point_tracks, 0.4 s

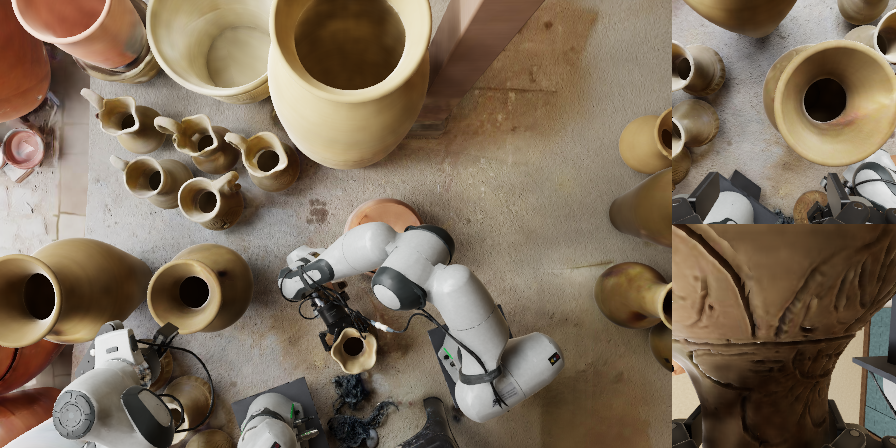R 62 382 1439, 52 85 -2, 85 -52 -1, 89. L -373 274 1049, 2 -1 100, 51 -86 -2, 89. Camera 1612, -1 -4 -100
0: (335.7, 317.3, 1.441)
1: (341.1, 361.2, 1.440)
2: (372.3, 342.2, 1.439)
10: (141.5, 367.0, 0.929)
11: (177.5, 328.5, 1.048)
12: (152.3, 371.3, 1.050)

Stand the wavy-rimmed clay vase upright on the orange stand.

0: (335.1, 319.0, 1.409)
1: (340.4, 364.2, 1.405)
2: (372.5, 344.6, 1.405)
10: (141.4, 367.0, 0.929)
11: (177.5, 328.4, 1.048)
12: (152.2, 371.4, 1.050)
